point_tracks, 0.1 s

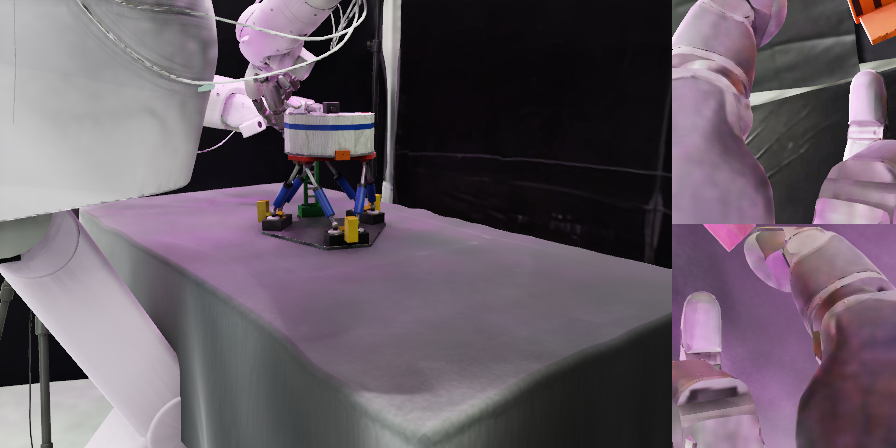R -106 -197 1210, 44 76 48, 30 38 -88, 24, tips -49 -81 195, -46 -110 194, -27 -78 95, -8 -80 90, 11 -87 79. L -58 -235 1253, 28 28 -92, 86 34 37, 42, tips -54 69 195, -52 122 195, -30 81 94, -8 84 90, 10 90 79. Camera 267, 0 -98 -22
0: (254.4, 75.3, 1.153)
1: (281.6, 124.7, 1.230)
2: (286.4, 129.7, 1.191)
3: (-0.049, -0.081, 0.195)
4: (-0.046, -0.110, 0.194)
5: (-0.027, -0.078, 0.095)
6: (-0.008, -0.080, 0.090)
7: (0.011, -0.087, 0.079)
10: (296.1, 107.4, 1.363)
11: (321.5, 118.8, 1.265)
12: (295.7, 106.8, 1.242)
13: (-0.054, 0.069, 0.195)
14: (-0.052, 0.122, 0.195)
15: (-0.030, 0.081, 0.094)
16: (-0.008, 0.084, 0.090)
17: (0.010, 0.090, 0.079)

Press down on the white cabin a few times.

0: (254.4, 75.3, 1.153)
1: (281.4, 124.6, 1.231)
2: (286.6, 129.9, 1.190)
10: (296.0, 107.3, 1.363)
11: (322.2, 119.1, 1.265)
12: (294.9, 106.4, 1.241)
